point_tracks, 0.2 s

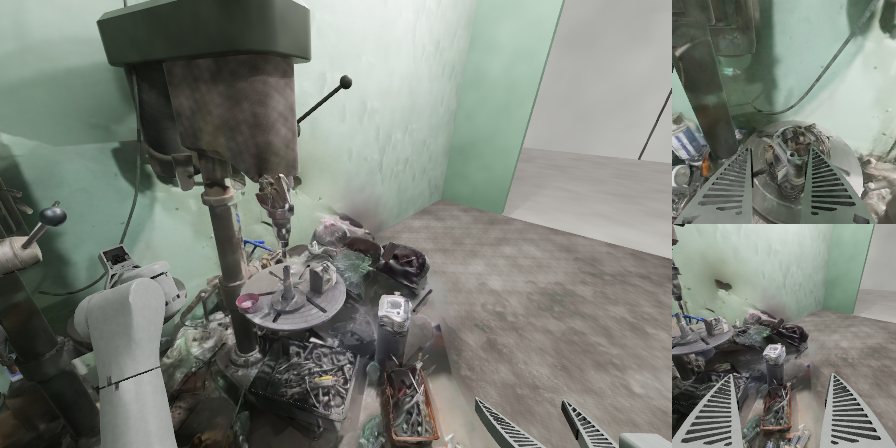R 280 276 404, 1 -6 100, 100 2 0, 119. L -534 168 657, -72 18 67, 59 -33 73, 73. Base. Camera 546, 1 -91 -42
0: (602.5, 493.6, 0.284)
1: (477.2, 407.8, 0.404)
2: (570.8, 409.9, 0.404)
10: (125.9, 292.3, 0.577)
11: (137.5, 283.7, 0.691)
12: (91.8, 303.5, 0.623)
base: (0.000, 0.000, 0.000)

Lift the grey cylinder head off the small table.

0: (602.4, 493.3, 0.284)
1: (477.1, 407.7, 0.404)
2: (570.7, 409.8, 0.404)
10: (124.0, 292.8, 0.581)
11: (129.0, 287.5, 0.684)
12: (99.0, 300.4, 0.639)
